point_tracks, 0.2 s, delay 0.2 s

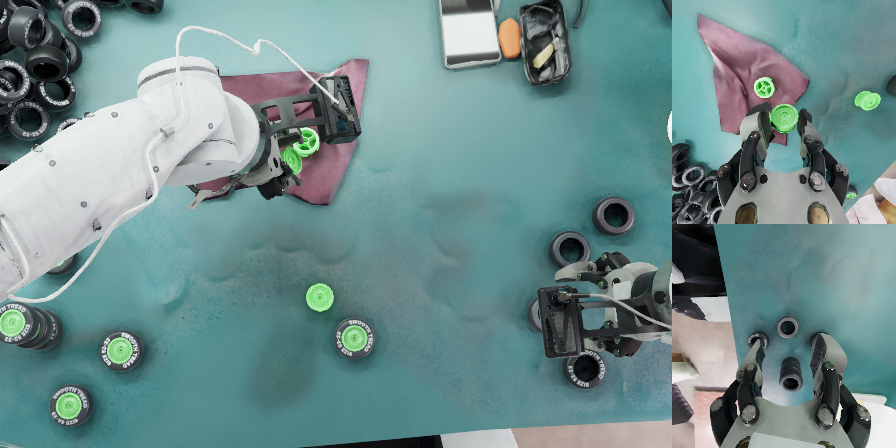R 271 96 845, -40 18 90, -9 -98 16, 66. L -60 -74 898, 31 7 95, 24 96 -15, 34. Camera 960, 0 -16 -99
0: (657.9, 299.1, 0.737)
1: (579.9, 346.9, 0.838)
2: (569.4, 271.0, 0.852)
10: (244.0, 146.3, 0.784)
11: (291.4, 184.0, 0.894)
12: (281.1, 141.9, 0.902)

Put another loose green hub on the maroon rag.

0: (658.0, 299.2, 0.737)
1: (579.8, 346.7, 0.838)
2: (569.4, 271.2, 0.852)
10: (209.7, 117.3, 0.803)
11: (274.0, 125.7, 0.908)
12: (255.7, 101.5, 0.913)
